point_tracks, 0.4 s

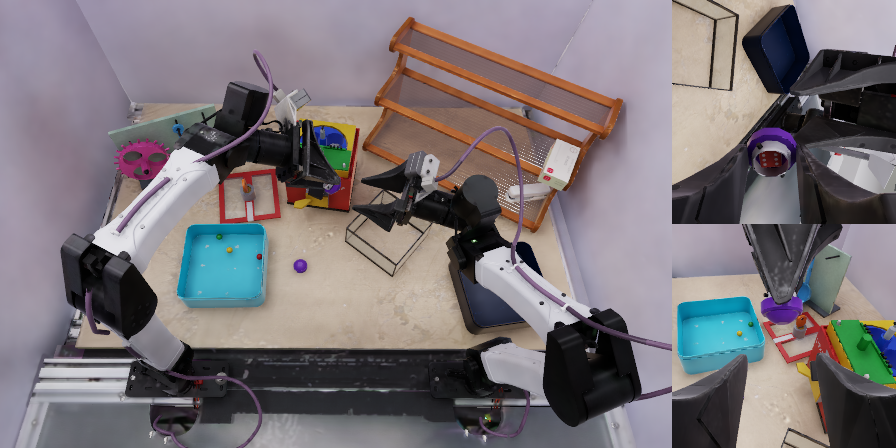R 51 -55 802, -95 -30 6, 30 -89 35, 52. L -14 -84 806, 86 9 51, 51 -14 -85, 36. Camera 963, 2 -48 -88
0: (427.4, 213.2, 0.795)
1: (358.3, 211.0, 0.790)
2: (369.3, 176.8, 0.815)
10: (267.1, 168.6, 0.745)
11: (336.3, 174.8, 0.783)
12: (321.1, 181.7, 0.830)

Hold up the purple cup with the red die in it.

0: (427.4, 213.2, 0.795)
1: (358.3, 211.2, 0.790)
2: (369.4, 176.7, 0.815)
10: (266.6, 169.7, 0.746)
11: (330.7, 178.5, 0.799)
12: (325.2, 181.0, 0.815)
